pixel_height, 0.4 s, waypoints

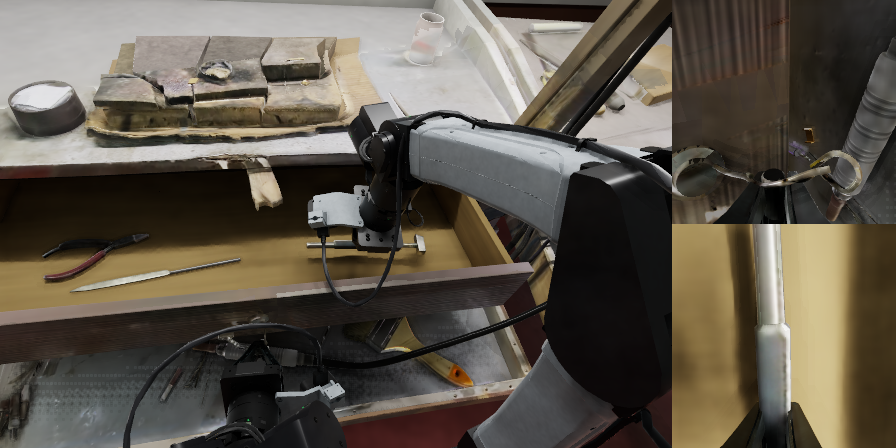R 94 500 323, -10 99 9, -6 -9 99, 13. L -54 513 144, -7 51 86, 8 86 -50, 11. Camera 615, 8 81 58, 100 -10 0

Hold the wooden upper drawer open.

R359256092494500500487 L255354110503500500489
